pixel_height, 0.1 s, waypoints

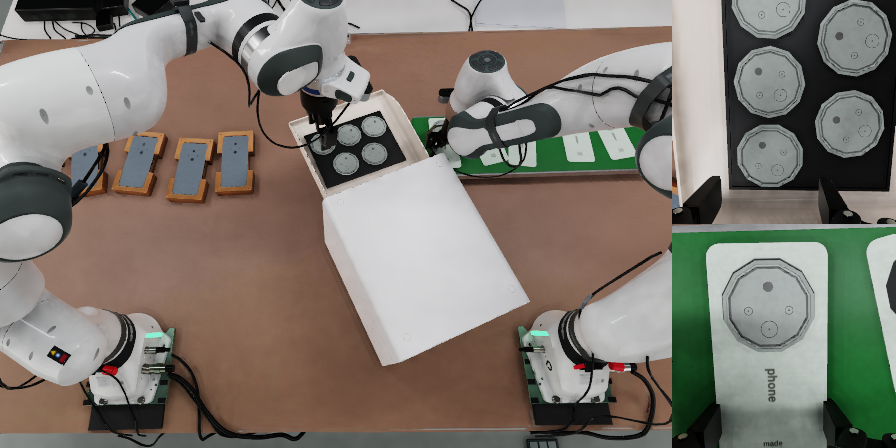R 291 993 581, 0 100 0, 100 0 2, 73. L -50 770 502, -5 100 -3, 38 -1 -93, 71. Camera 1047, -2 94 35, 100 2 0

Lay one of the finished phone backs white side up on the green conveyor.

R446153054500499500490 L323142236500498498499
